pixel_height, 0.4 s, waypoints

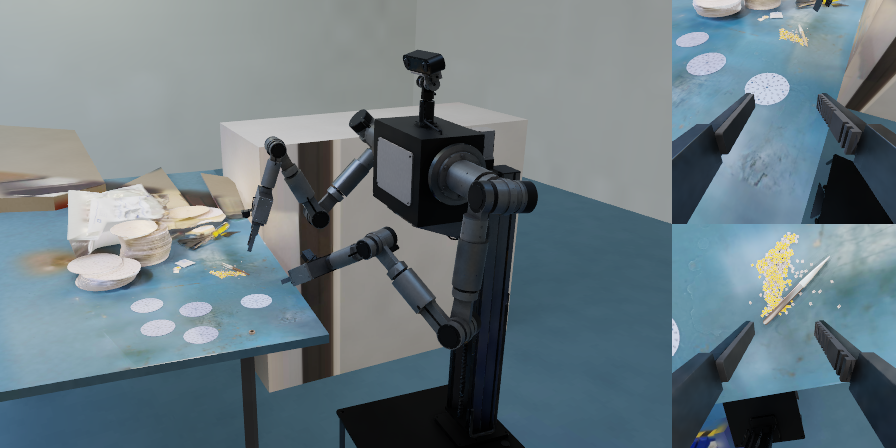R -267 749 1865, -30 95 -11, -14 7 99, 51. L -116 737 1592, -61 52 60, 70 0 71, 52. Base. Camera 837, 0 34 94, 100 0 0

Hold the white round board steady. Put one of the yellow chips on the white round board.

R250245088500500500499 L293278100500500500499 B518505500
